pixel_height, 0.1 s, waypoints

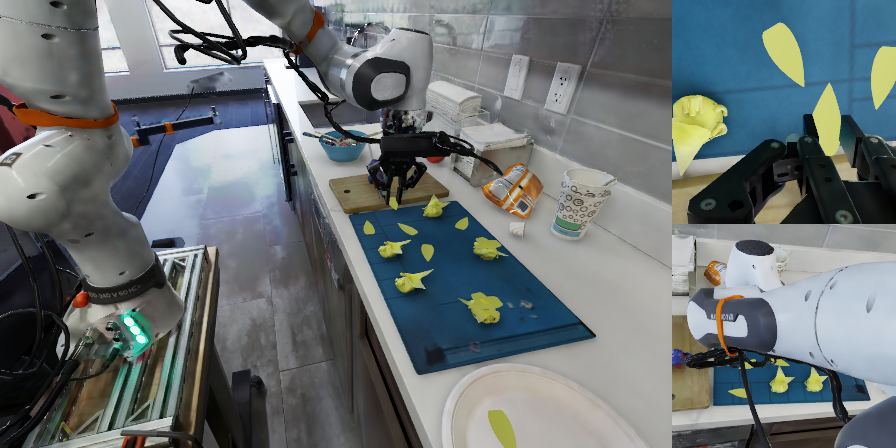R 122 386 686, -3 100 1, -100 -3 -9, 24. Camera 451, -2 55 83, 100 4 0

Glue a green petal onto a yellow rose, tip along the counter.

R391203044499488496476
